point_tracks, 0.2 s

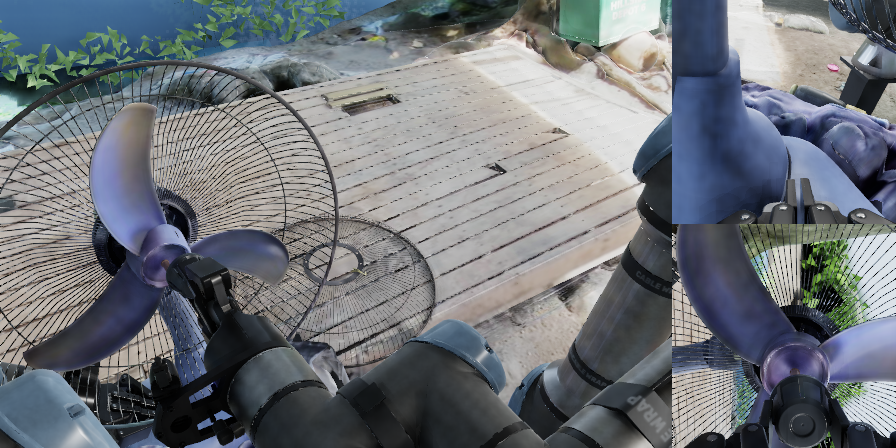R -151 63 687, -53 -45 72, -7 -82 -57, 41. L -243 288 956, 88 27 40, 23 49 -84, 7. Camera 1065, 0 -74 -67
0: (242.0, 349.8, 0.601)
1: (199.9, 304.3, 0.704)
2: (188.6, 260.5, 0.670)
10: (89.3, 404.6, 0.908)
11: (172.5, 424.6, 0.945)
12: (172.3, 411.3, 0.967)

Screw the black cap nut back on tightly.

0: (227.3, 358.7, 0.604)
1: (182.9, 295.3, 0.694)
2: (178.8, 280.6, 0.681)
10: (89.4, 404.5, 0.908)
11: (172.7, 424.5, 0.945)
12: (172.4, 411.3, 0.967)
